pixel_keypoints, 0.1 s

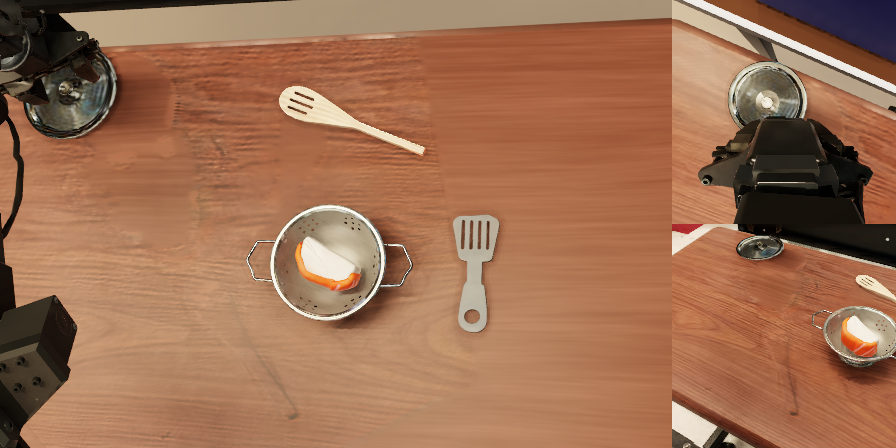R -245 -131 775, 14 9 99, 92 -37 -10, 41. Camera 724, -20 -23 -95

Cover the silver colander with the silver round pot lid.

R145213538187290532241256532
